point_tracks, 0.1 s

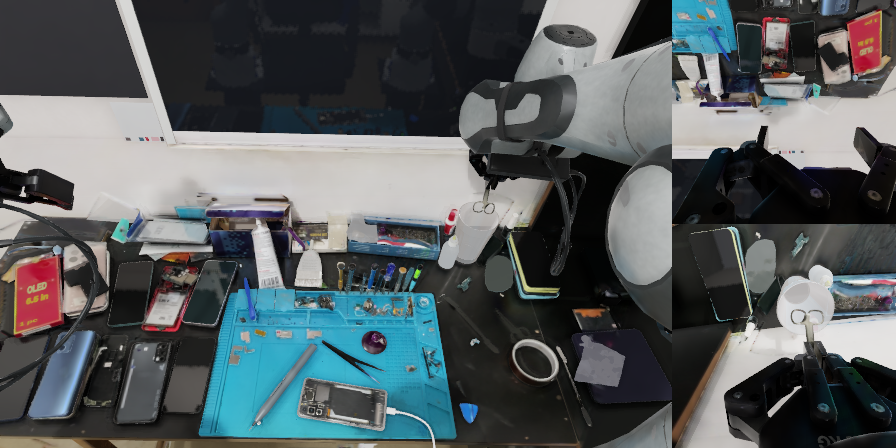R 313 -84 879, 0 50 87, -99 -13 8, 7. L -402 -29 586, -3 21 98, -100 -4 -3, 88. Camera 827, 2 -66 -75
0: (512.4, 143.1, 0.775)
1: (498.2, 183.2, 0.878)
2: (484.7, 181.5, 0.880)
10: (-34.3, 173.0, 0.469)
11: (-4.1, 200.5, 0.585)
12: (77.3, 203.8, 0.588)

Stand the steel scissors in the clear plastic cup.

0: (510.5, 146.6, 0.781)
1: (495.0, 185.8, 0.884)
2: (484.8, 184.6, 0.886)
